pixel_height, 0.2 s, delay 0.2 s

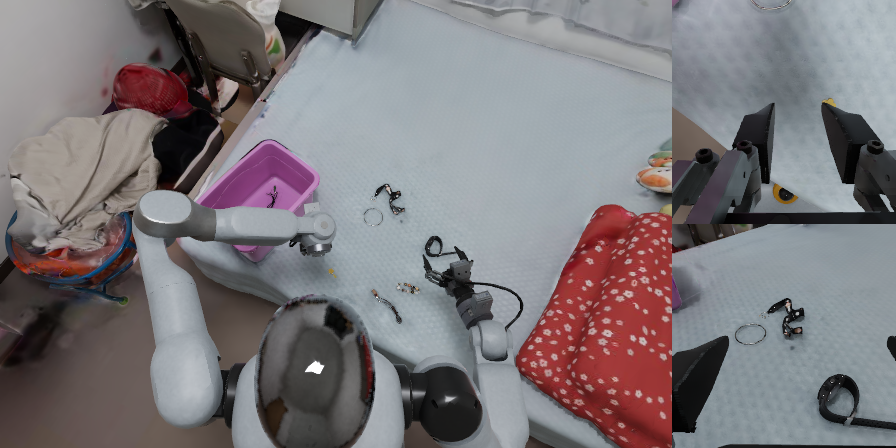R 325 1115 434, -26 31 92, 96 0 27, 98. L -38 1201 459, -2 98 18, 99 0 15, 33. Camera 1337, 2 91 42, 100 -2 0

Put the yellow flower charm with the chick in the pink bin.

L325263093499498499501
